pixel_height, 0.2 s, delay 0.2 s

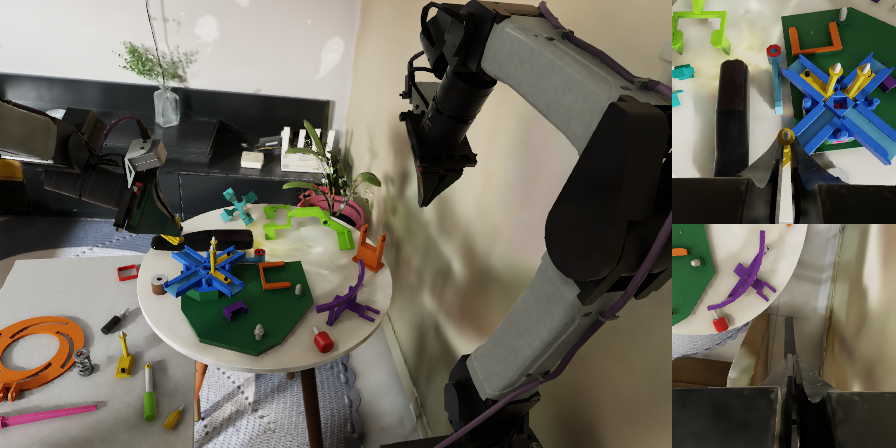R 160 322 586, -9 91 41, 98 0 22, 1. L -220 465 656, 92 37 15, 14 6 -99, 6. Camera 560, 6 55 83, 99 -11 0

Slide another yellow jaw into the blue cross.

R423195238500500500501 L174232087496499501494
